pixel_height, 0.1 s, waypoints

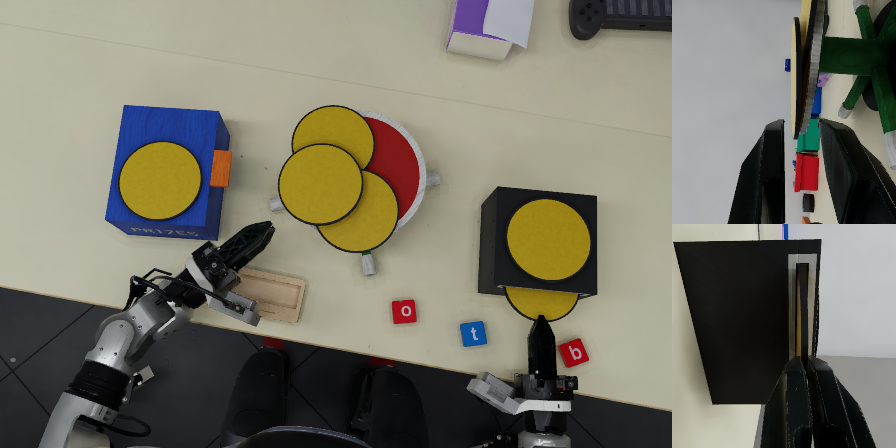R 261 769 55, 4 0 100, 0 -100 0, 3. L -91 744 173, 79 -6 62, 9 100 -1, 20. Camera 846, 0 97 24, 100 0 0

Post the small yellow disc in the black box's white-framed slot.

R541314078500500500497 L265231102500500500501
